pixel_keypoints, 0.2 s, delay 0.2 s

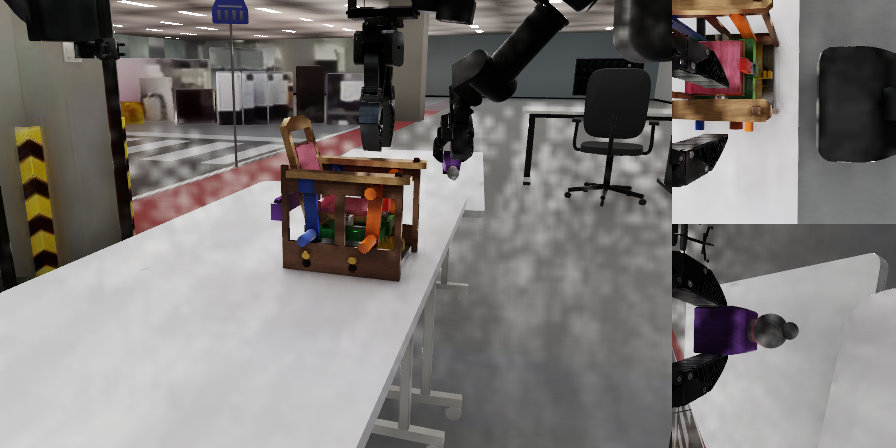R 328 -190 1580, 9 48 88, -99 -1 10, 46. L 61 -120 824, -1 97 26, -31 25 -92, 50. Camera 318, 0 -96 -27

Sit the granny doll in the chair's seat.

R618357493617400493610400490 L546251502533381497548372513
